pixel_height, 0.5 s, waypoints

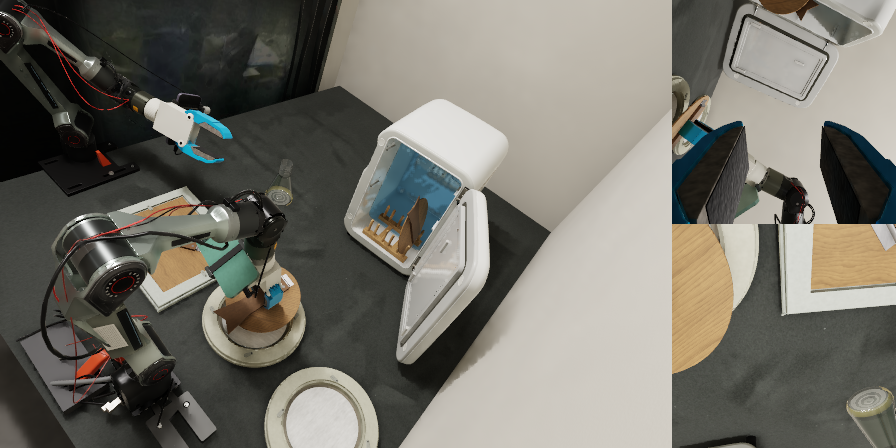R 48 781 523, 16 97 21, -66 -5 75, 38. L -118 634 823, 89 0 -45, 19 -91 37, 49. Camera 863, 19 69 70, 96 -27 0

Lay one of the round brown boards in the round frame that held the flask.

R259306055489494509482 L221147229499500500501
